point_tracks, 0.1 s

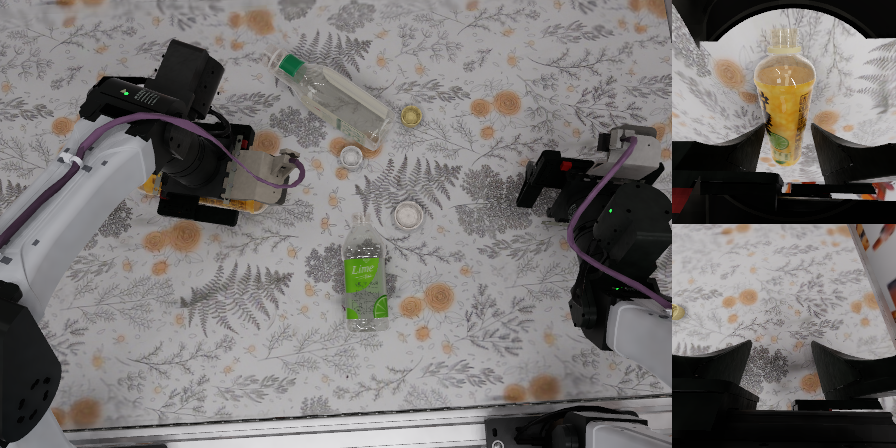R 320 -76 765, 8 -80 60, 99 11 1, 94. L -183 -58 761, 19 20 96, -17 97 -17, 76. Camera 777, 1 -19 -98
0: (583.0, 239.4, 0.693)
1: (525.8, 164.6, 0.765)
2: (607.4, 173.5, 0.766)
10: (159.6, 153.9, 0.645)
11: (195.5, 215.8, 0.752)
12: (210.2, 149.4, 0.769)

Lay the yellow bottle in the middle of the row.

0: (583.0, 239.4, 0.693)
1: (525.8, 164.5, 0.765)
2: (607.5, 173.4, 0.766)
10: (165.9, 154.4, 0.661)
11: (200.8, 212.0, 0.768)
12: (214.0, 155.6, 0.783)
